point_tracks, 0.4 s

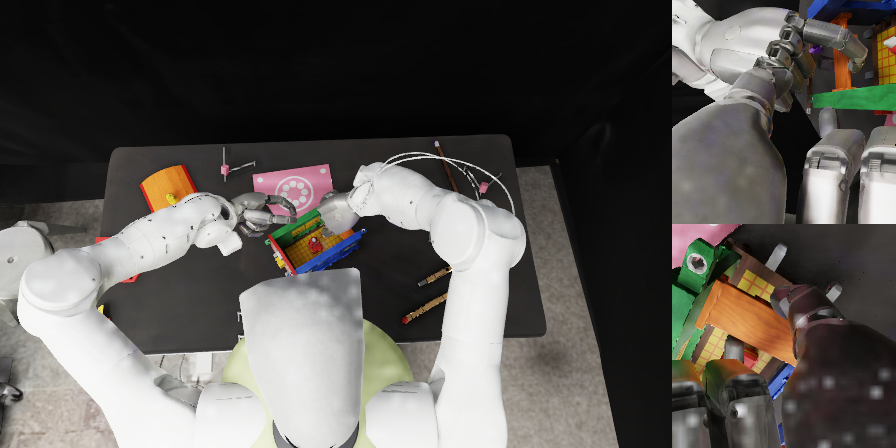R 4 -9 1183, -10 -2 99, 93 -37 9, 36, tips -43 -70 201, -40 -113 199, -20 -74 103, 1 -77 96, 20 -84 87. L -104 -15 1097, 91 35 23, -10 -35 93, 34, tips -47 71 200, -44 114 200, -20 74 102, 0 76 96, 18 82 86. Camera 1217, 1 -33 -94
0: (343.0, 221.3, 1.064)
1: (327.5, 224.5, 1.181)
2: (347.6, 216.5, 1.186)
3: (-0.043, -0.070, 0.201)
4: (-0.040, -0.113, 0.199)
5: (-0.020, -0.074, 0.103)
6: (0.001, -0.077, 0.096)
7: (0.020, -0.084, 0.087)
10: (244.5, 199.8, 1.069)
11: (292.2, 214.0, 1.122)
12: (292.5, 221.8, 1.072)
13: (-0.047, 0.071, 0.200)
14: (-0.044, 0.114, 0.200)
15: (-0.020, 0.074, 0.102)
16: (0.000, 0.076, 0.096)
17: (0.018, 0.082, 0.086)

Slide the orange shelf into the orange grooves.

0: (340.0, 218.6, 1.045)
1: (324.1, 222.3, 1.162)
2: (345.2, 214.0, 1.167)
4: (-0.039, -0.112, 0.199)
10: (244.5, 199.9, 1.070)
11: (292.3, 214.0, 1.123)
12: (292.5, 221.9, 1.071)
14: (-0.044, 0.113, 0.200)
